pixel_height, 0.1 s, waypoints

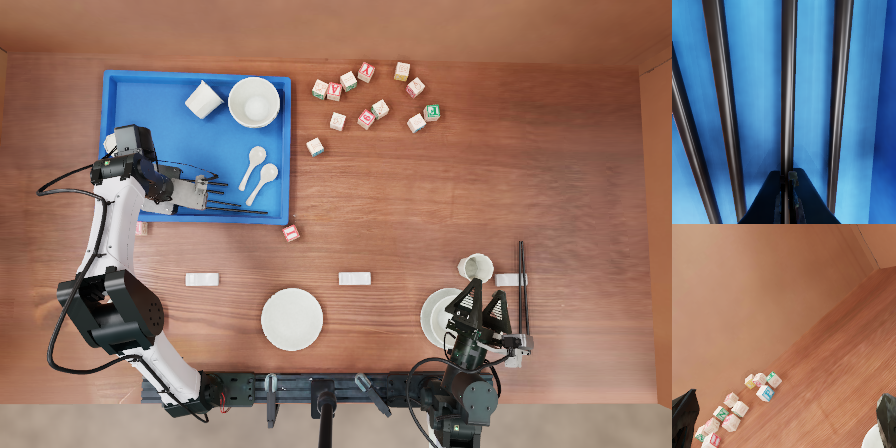R 305 739 -67, 35 -1 94, 73 63 -26, 91. L -346 924 141, 0 100 0, -16 0 -99, 4. Camera 940, 3 100 8, 100 -3 0

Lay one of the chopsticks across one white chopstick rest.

R489293202500500500500 L170193052500500500496
